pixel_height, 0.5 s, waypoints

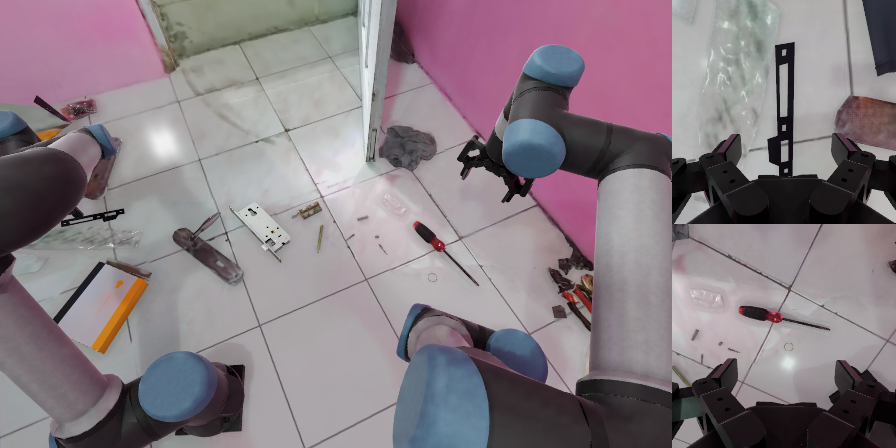R 308 642 474, -2 100 -1, 78 1 -63, 85. L -711 876 596, 0 100 -1, -26 0 97, 80. Camera 956, 0 86 51, 100 0 0

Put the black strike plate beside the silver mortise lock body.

R485187314 L090211030500500500501
